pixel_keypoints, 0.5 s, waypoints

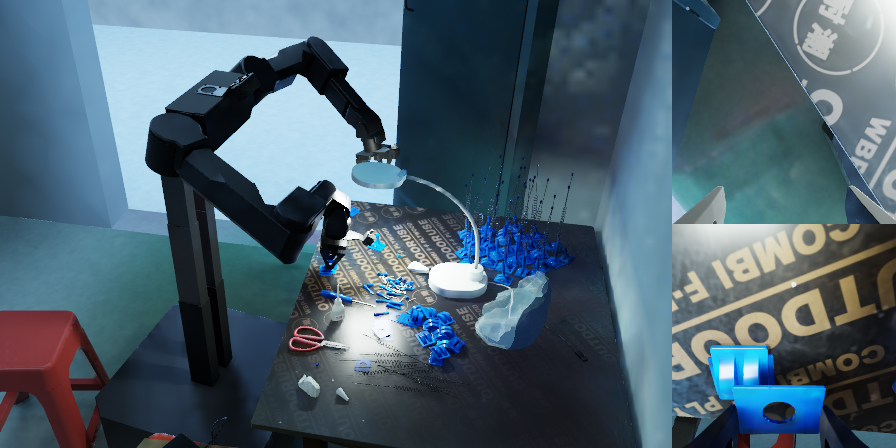R -15 100 1892, -14 83 54, -4 54 -84, 40. L 133 -150 2223, 19 90 39, -71 40 -58, 59. Camera 1204, 0 -83 -56

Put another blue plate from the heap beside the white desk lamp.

R490470549485516546486531550 L535375500532437499551421501
